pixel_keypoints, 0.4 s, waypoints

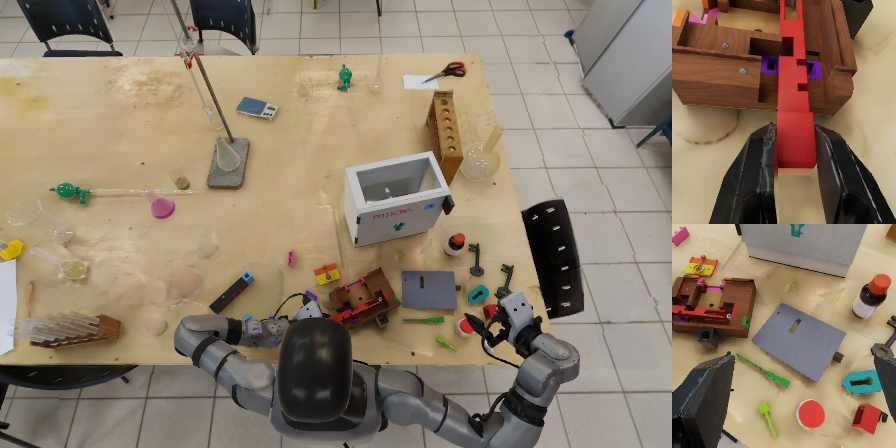R 325 182 770, -41 -33 85, 86 -45 24, 80. L -19 269 969, 81 -2 59, 41 73 -55, 20. Camera 1024, -1 -44 -90

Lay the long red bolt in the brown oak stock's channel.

R695674500 L456665504495653511491639501
